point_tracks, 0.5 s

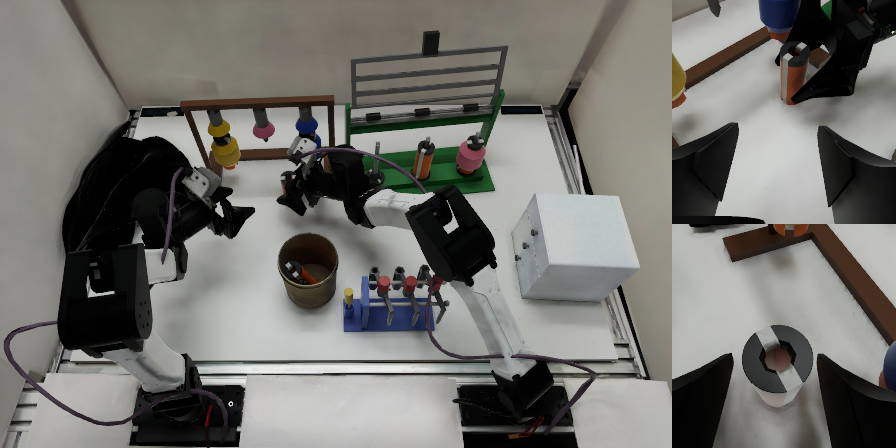R -113 -85 1104, -89 -19 41, 38 -81 46, 68. L -207 -51 1006, 68 -56 48, 73 57 -37, 68. Camera 954, -2 -52 -85
0: (333.1, 195.7, 1.055)
1: (278.8, 202.3, 1.084)
2: (294.9, 172.9, 1.124)
10: (191.0, 231.9, 0.948)
11: (251.8, 211.6, 0.990)
12: (224.3, 188.5, 1.022)

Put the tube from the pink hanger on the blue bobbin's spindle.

0: (333.8, 196.3, 1.056)
1: (283.8, 195.7, 1.098)
2: (293.1, 180.2, 1.120)
